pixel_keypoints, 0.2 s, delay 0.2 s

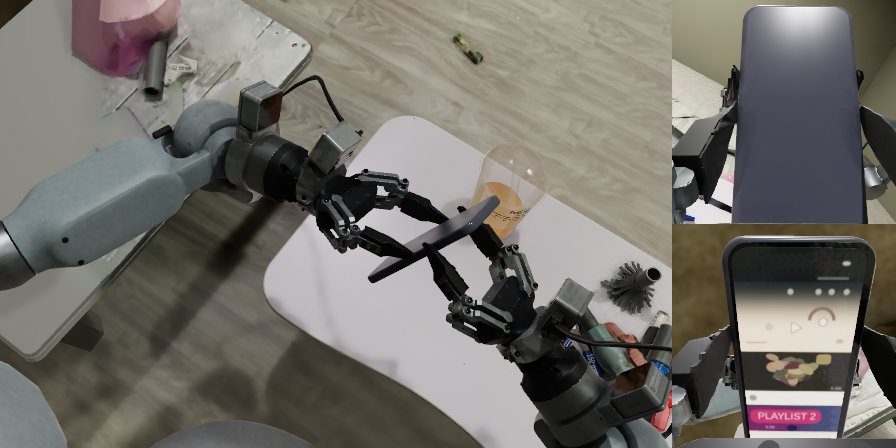R 111 6 679, -60 -80 -4, 55 -45 70, 75. L 96 14 696, 82 40 -40, -56 45 -70, 75. Camera 930, 0 -37 -93

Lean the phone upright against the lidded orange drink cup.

R682650502593540508629482498 L497454501566560492616485509
